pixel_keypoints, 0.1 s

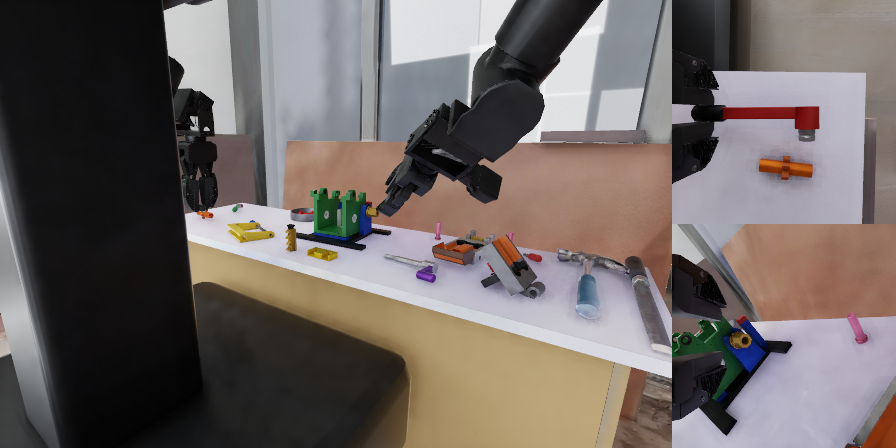R 107 -56 739, -29 31 91, -36 84 -40, 33. L -347 -46 887, -4 96 27, 56 -20 80, 17. Camera 231, 0 -97 -25

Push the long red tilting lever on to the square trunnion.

R578424500555444502546478498 L361402499368471491361474506
